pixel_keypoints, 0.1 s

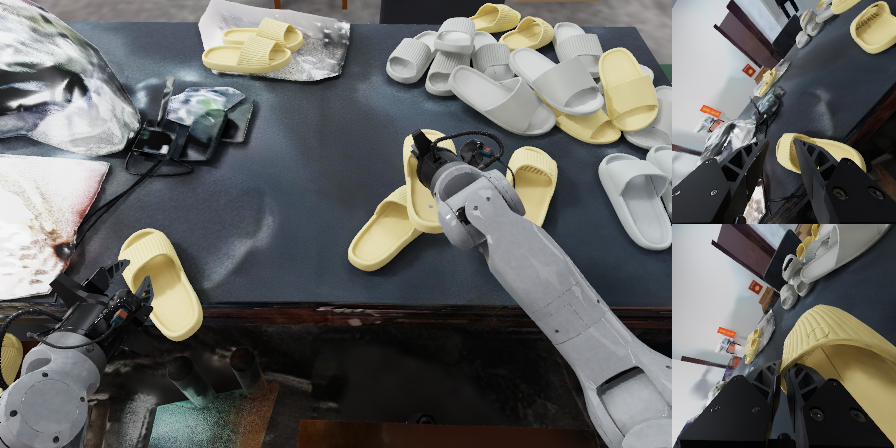R 150 -137 842, -18 -49 85, 52 69 50, 5. L -298 75 665, 5 -49 87, 63 69 35, 30. Camera 771, 0 -59 -81

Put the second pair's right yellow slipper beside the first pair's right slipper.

R620419514593375514597388511 L258659500314592501286557499
